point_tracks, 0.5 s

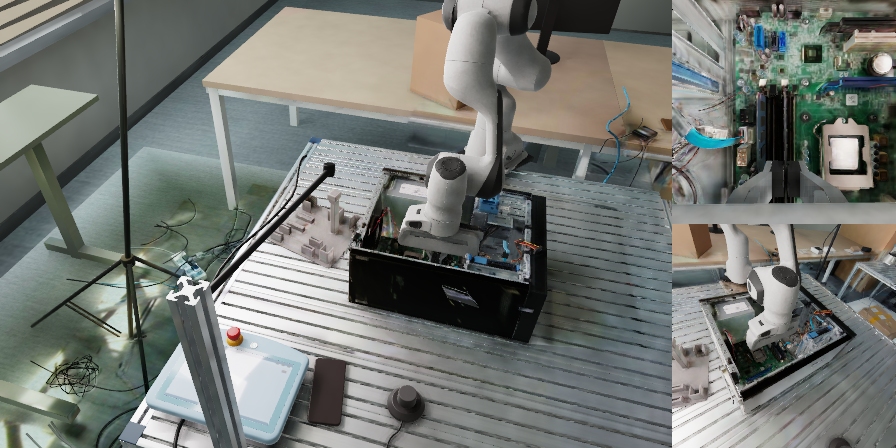R 259 88 1340, 1 77 64, -96 -18 22, 3. Camera 988, 0 -76 -65
0: (441.5, 222.3, 1.263)
1: (440.2, 258.8, 1.338)
2: (431.3, 257.1, 1.343)

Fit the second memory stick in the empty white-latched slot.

0: (439.8, 225.1, 1.276)
1: (438.4, 261.1, 1.350)
2: (430.8, 259.6, 1.355)
